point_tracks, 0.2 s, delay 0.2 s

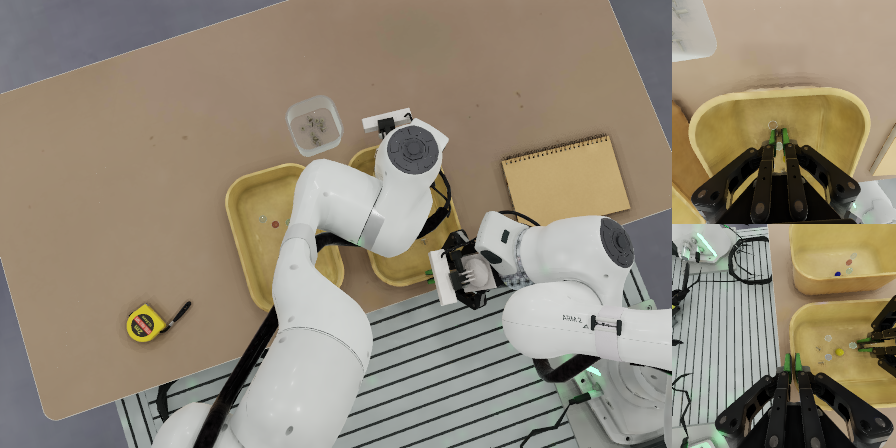R 168 86 1184, -58 18 79, -28 -96 1, 5. L 102 -51 1252, 1 13 99, 98 -21 2, 7. Camera 1251, 0 -13 -99
0: (489.1, 265.0, 1.089)
1: (437.8, 281.8, 1.184)
2: (433.6, 267.6, 1.184)
10: (398.1, 182.5, 1.134)
11: (400.1, 193.7, 1.253)
12: (385.4, 196.9, 1.252)

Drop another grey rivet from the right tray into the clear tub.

0: (489.0, 264.9, 1.088)
1: (437.4, 280.3, 1.184)
2: (434.0, 268.9, 1.184)
10: (398.4, 179.2, 1.114)
11: (398.7, 191.3, 1.233)
12: (387.3, 193.7, 1.233)
